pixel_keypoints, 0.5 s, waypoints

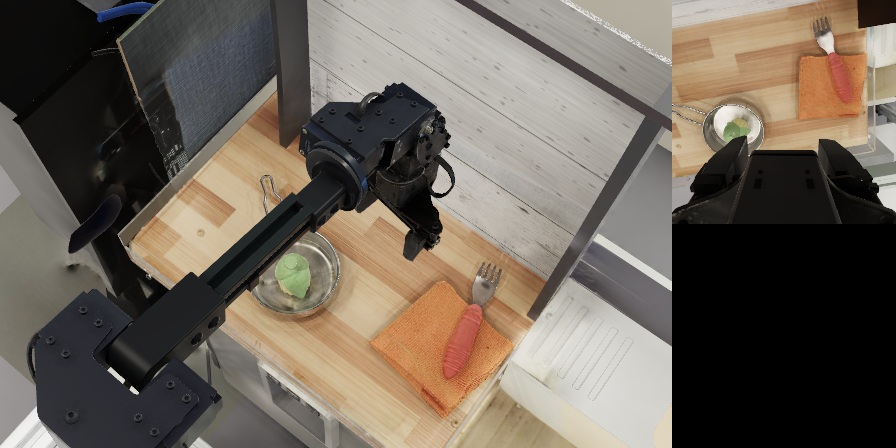R 46 -2 766, -1 47 88, 67 66 -35, 56. Camera 874, 0 -42 -91

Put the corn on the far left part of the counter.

R509394547
